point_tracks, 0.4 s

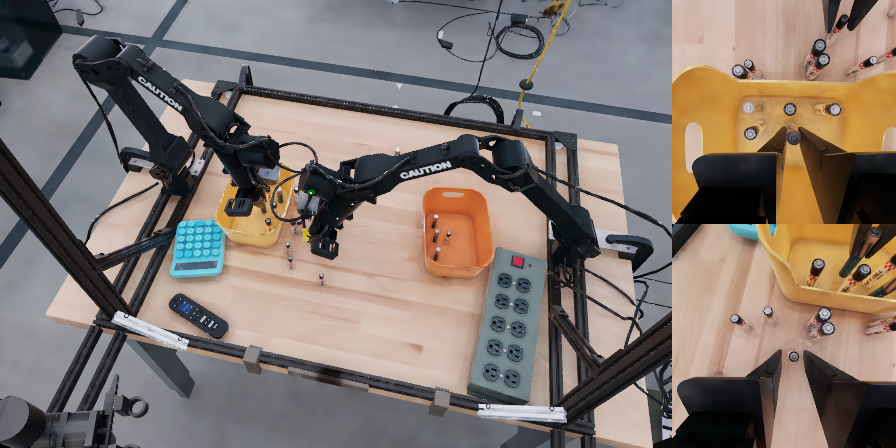R -52 23 1132, -48 46 74, 7 -83 56, 24. L -171 -52 1163, 27 58 77, -20 82 -54, 13. Camera 993, 0 -56 -83
0: (338.6, 208.2, 1.042)
1: (311.7, 242.8, 1.119)
2: (313.6, 226.2, 1.144)
10: (239.7, 166.7, 1.070)
11: (259.3, 207.2, 1.154)
12: (263.3, 195.7, 1.172)

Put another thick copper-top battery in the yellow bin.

0: (337.9, 210.0, 1.048)
1: (311.6, 239.5, 1.132)
2: (312.4, 232.0, 1.143)
10: (240.0, 169.2, 1.078)
11: (258.6, 212.2, 1.157)
12: (264.6, 195.0, 1.184)
